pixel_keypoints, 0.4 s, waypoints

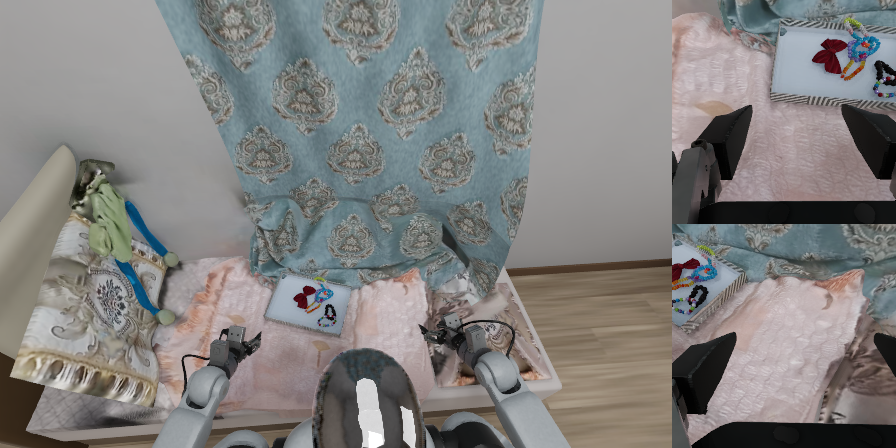R 326 328 1136, -31 -18 93, 93 -27 25, 98. L -294 374 1151, 15 -18 97, 99 10 -13, 68. Camera 1345, 0 -66 -75

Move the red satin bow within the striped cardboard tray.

L438645623454631619434634609
